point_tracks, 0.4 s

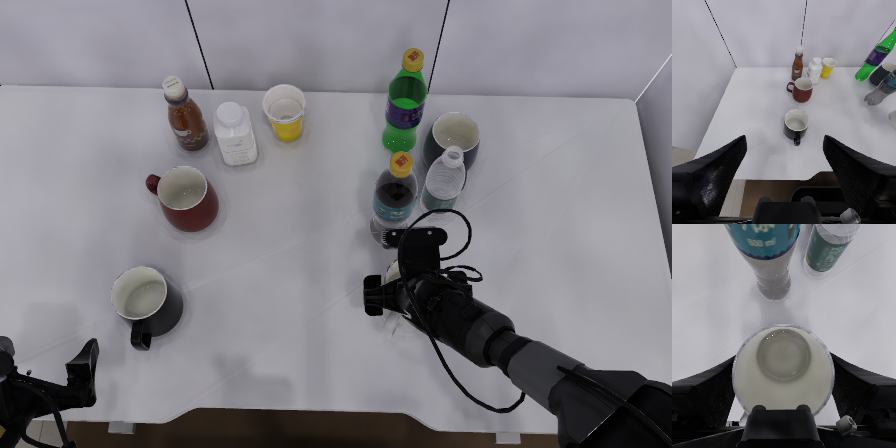R 109 95 892, -1 3 100, 100 -5 1, 90. L -331 144 695, 1 -44 90, 100 1 -1, 99. Camera 947, 0 -40 -92
0: (423.1, 296.8, 0.772)
1: (373.0, 291.1, 0.891)
2: (448.1, 287.2, 0.893)
10: (-10.4, 428.4, 0.587)
11: (96.9, 351.4, 0.694)
12: (-7.2, 349.8, 0.695)

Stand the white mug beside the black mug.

0: (421.4, 295.6, 0.769)
1: (384.3, 289.1, 0.888)
2: (432.0, 286.4, 0.890)
10: (-10.3, 428.5, 0.587)
11: (97.5, 351.6, 0.694)
12: (-7.6, 349.9, 0.695)
